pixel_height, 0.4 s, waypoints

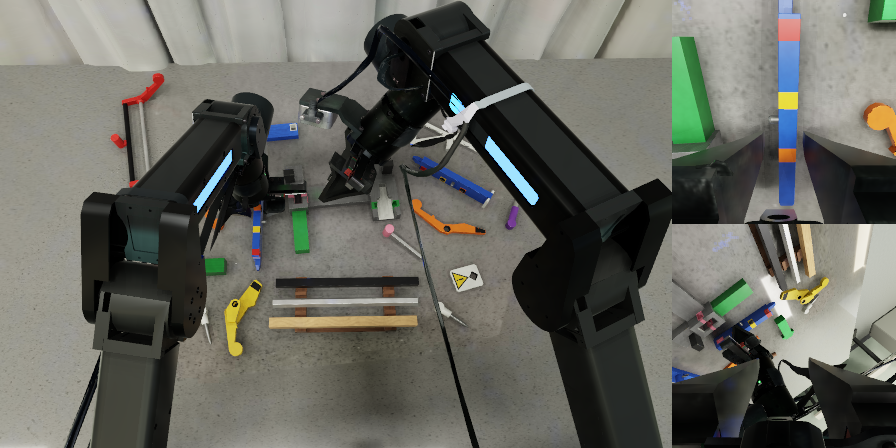R -5 558 280, -59 76 -29, -25 -51 -83, 44. L -130 733 317, 0 100 -4, -100 0 -4, 28. Camera 761, 0 93 38, 100 0 0

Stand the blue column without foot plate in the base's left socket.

R332186203500500500499 L259214023500500500472
